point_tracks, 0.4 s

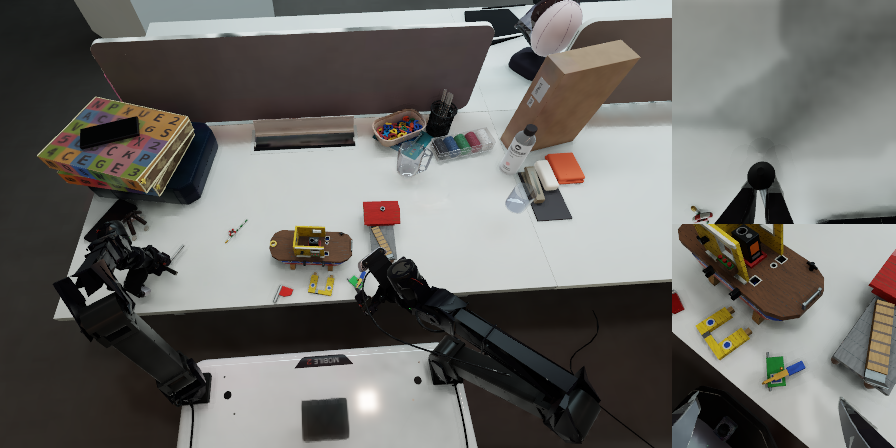R 89 137 912, -47 -13 87, 76 -56 33, 88. L -482 108 1047, 17 18 97, -89 -39 23, 6. Camera 981, -1 -50 -87
0: (401.9, 292.9, 0.808)
1: (355.7, 292.2, 0.895)
2: (387.2, 265.8, 0.930)
10: (138.9, 258.0, 0.931)
11: (164.3, 259.9, 1.050)
12: (171.5, 263.8, 1.044)

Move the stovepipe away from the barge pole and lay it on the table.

0: (401.9, 292.9, 0.808)
1: (355.6, 292.3, 0.895)
2: (387.1, 265.9, 0.930)
10: (140.8, 259.7, 0.941)
11: (167.0, 261.9, 1.060)
12: (172.4, 264.8, 1.055)
